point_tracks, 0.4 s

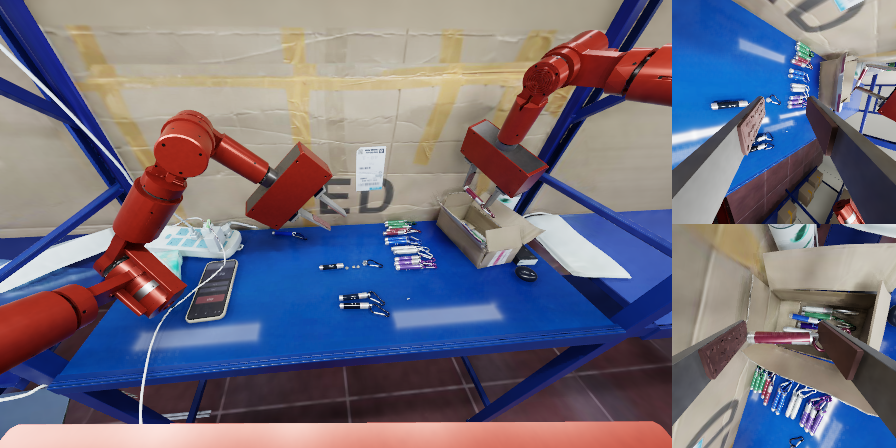R 375 -82 604, 20 46 86, 39 77 -50, 72. L -6 -13 518, 66 40 64, 71 -62 -34, 42. Base. Head 0 38. Camera 462, 0 -79 -62
0: (495.9, 161.5, 0.501)
1: (466.0, 181.4, 0.627)
2: (490.4, 205.8, 0.581)
10: (292.2, 192.5, 0.442)
11: (343.3, 209.6, 0.508)
12: (324.1, 226.7, 0.529)
base: (0.000, 0.000, 0.000)
head: (0.000, 0.663)

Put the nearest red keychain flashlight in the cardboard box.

0: (513.6, 164.7, 0.519)
1: (488.7, 190.9, 0.632)
2: (500.0, 204.6, 0.603)
10: (292.3, 192.6, 0.441)
11: (343.3, 209.6, 0.508)
12: (324.1, 226.7, 0.529)
